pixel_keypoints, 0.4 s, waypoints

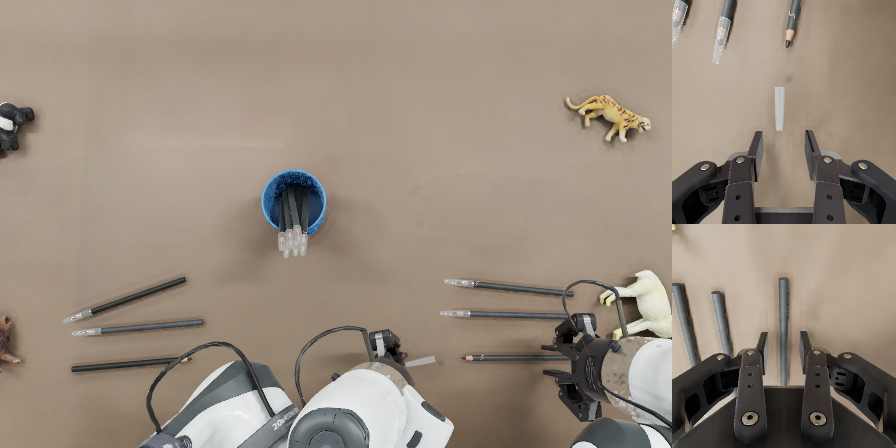R 304 192 835, -18 12 98, 0 99 -12, 31. L 93 207 831, 29 5 96, 21 97 -11, 40. Camera 883, 1 -12 -99

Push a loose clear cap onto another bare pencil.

R763716516711671514712730513 L562737512583745510574678511
